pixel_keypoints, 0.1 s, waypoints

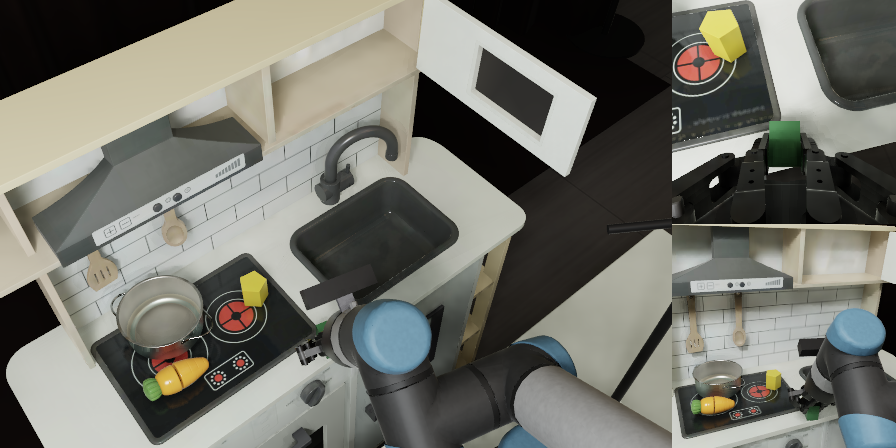R -7 161 1018, -23 16 96, 90 -33 28, 24. Camera 914, 0 -64 -77

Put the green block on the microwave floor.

R520660473491666479503658473
